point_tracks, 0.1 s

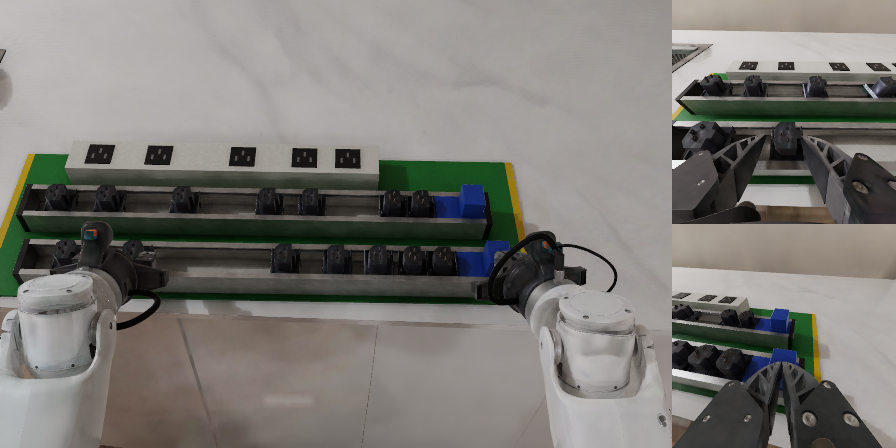R 232 44 974, -15 -33 93, 98 -13 12, 0. L -294 49 996, 0 -26 97, 100 2 0, 41. Camera 884, 2 -61 -79
0: (539.7, 291.7, 0.862)
1: (496.1, 256.4, 0.973)
2: (509.8, 254.5, 0.975)
10: (100.9, 287.5, 0.880)
11: (150.1, 258.8, 0.996)
12: (107.2, 258.1, 0.996)

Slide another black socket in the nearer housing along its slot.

0: (538.0, 302.6, 0.871)
1: (495.5, 269.9, 0.984)
2: (509.2, 268.1, 0.986)
10: (101.8, 290.3, 0.867)
11: (150.7, 261.0, 0.983)
12: (108.1, 260.6, 0.983)
